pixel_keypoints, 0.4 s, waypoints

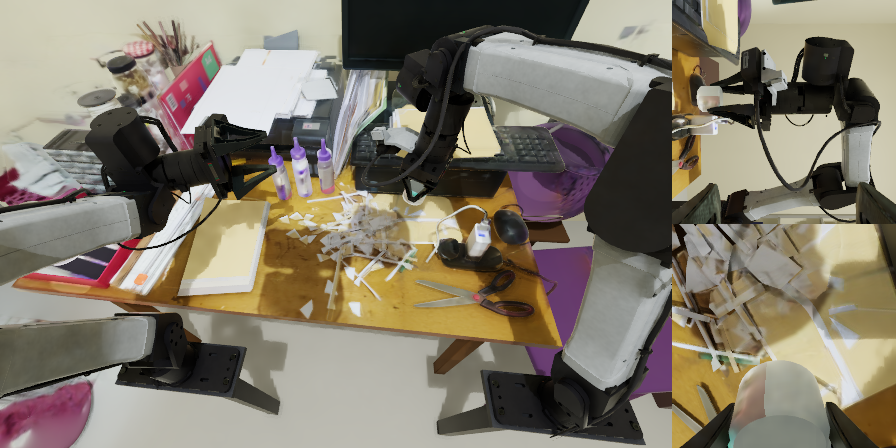R 156 -68 568, -5 60 80, 53 -66 53, 43. L -117 -113 475, 97 -23 12, -5 -62 -79, 65. Camera 562, -5 -60 -80

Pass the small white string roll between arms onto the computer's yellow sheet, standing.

R590436658579501650582492607 L352419500421360496434427504
